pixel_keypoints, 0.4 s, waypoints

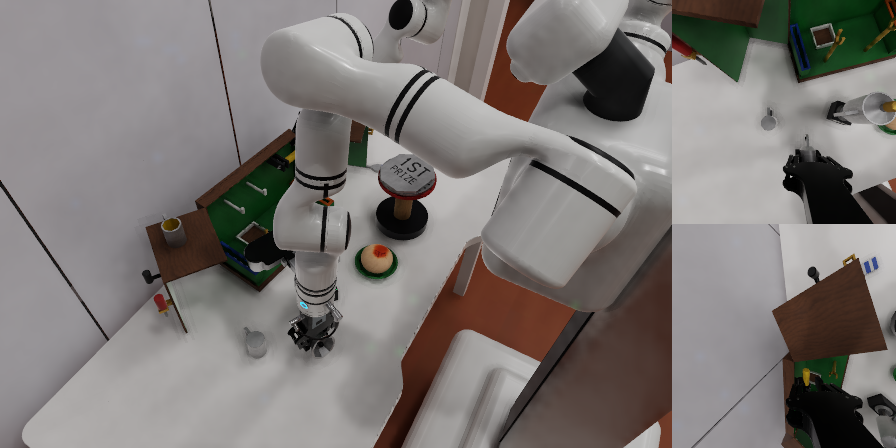R -67 -153 1015, -59 52 62, 68 73 4, 26. L -38 195 887, -5 58 81, 80 -46 38, 30. Camera 849, 0 -66 -76

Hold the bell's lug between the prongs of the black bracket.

R502324500459373500473395500 L511631507515667504494687507
